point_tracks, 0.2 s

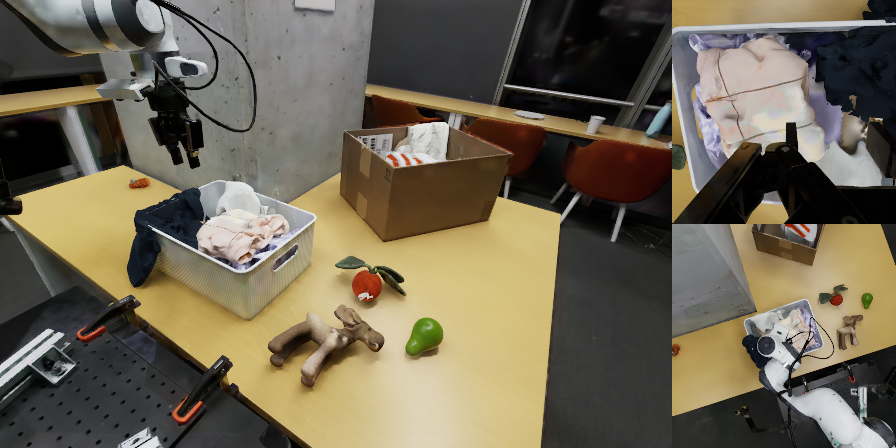R -336 -139 731, 5 88 48, -85 -21 48, 55. Camera 621, 6 -84 -54
0: (170.0, 105.6, 0.673)
1: (196.6, 164.0, 0.713)
2: (175.5, 160.0, 0.749)

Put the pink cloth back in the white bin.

0: (171.0, 105.8, 0.676)
1: (197.5, 164.0, 0.715)
2: (176.3, 159.9, 0.751)
